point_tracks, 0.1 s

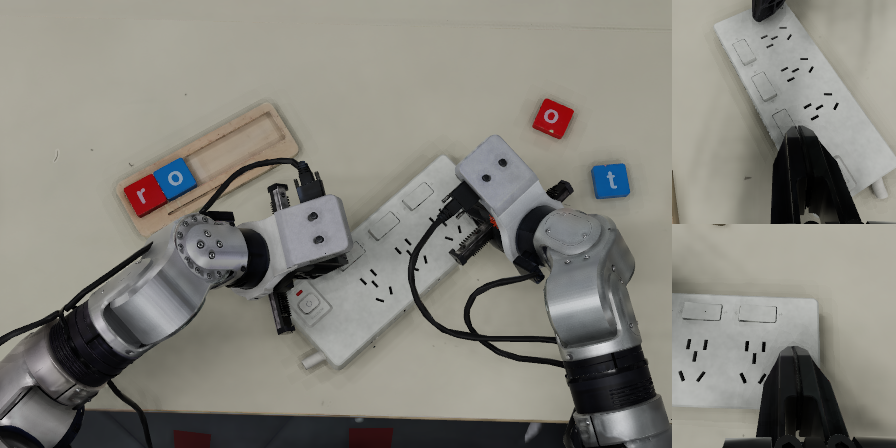R 124 -22 949, -47 -27 84, 72 -67 18, 0. L 1 33 916, 70 5 72, 22 93 -28, 0. Camera 943, 0 -27 -96
0: (549.7, 236.8, 0.848)
1: (460.0, 207.7, 0.947)
2: (474.7, 193.5, 0.951)
10: (235.9, 256.1, 0.830)
11: (339.5, 270.2, 0.913)
12: (334.6, 249.5, 0.919)

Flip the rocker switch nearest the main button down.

0: (551.3, 246.4, 0.859)
1: (463.7, 220.3, 0.959)
2: (478.3, 206.6, 0.963)
10: (235.8, 253.5, 0.839)
11: (338.5, 267.7, 0.922)
12: (333.6, 247.2, 0.927)
